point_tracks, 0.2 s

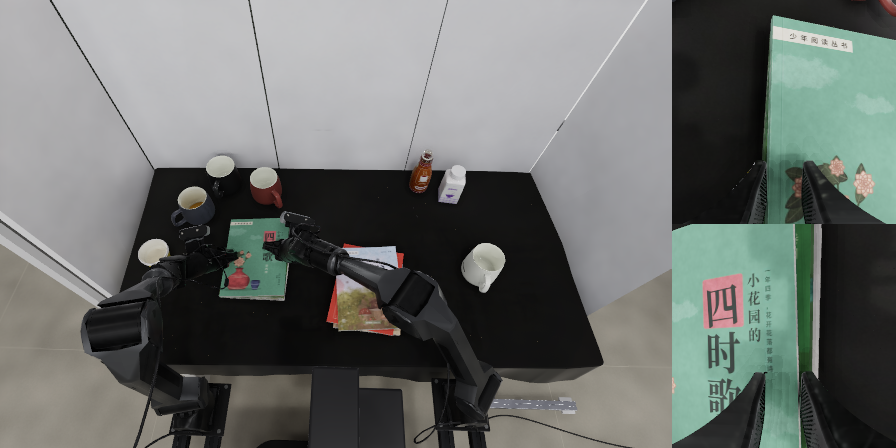R -136 74 1031, -34 10 93, 92 23 31, 19. L -294 82 1038, 28 -10 96, 94 -16 -29, 20. Camera 970, 1 -52 -85
0: (296.1, 250.3, 0.919)
1: (278.1, 250.4, 1.025)
2: (292.0, 253.4, 1.037)
10: (199.1, 263.4, 0.924)
11: (232.9, 253.6, 1.033)
12: (220.2, 255.6, 1.044)

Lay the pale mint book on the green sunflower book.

0: (291.9, 249.6, 0.910)
1: (271.9, 247.9, 1.013)
2: (285.6, 250.8, 1.027)
10: (203.2, 265.1, 0.923)
11: (239.9, 255.7, 1.027)
12: (228.0, 257.1, 1.041)
